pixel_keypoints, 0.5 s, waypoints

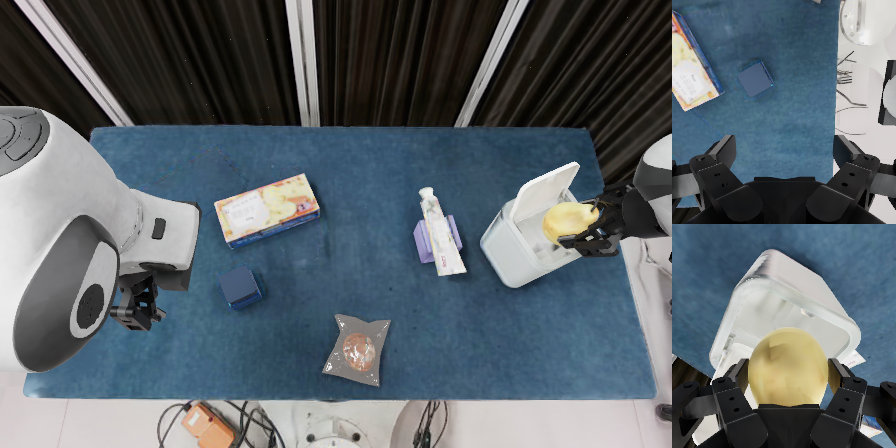R 401 0 722, -34 14 93, -58 75 -32, 67. L -231 75 578, -3 40 92, -4 92 -40, 85. Camera 882, 1 -38 -92

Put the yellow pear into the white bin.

R809477500741478490730511508
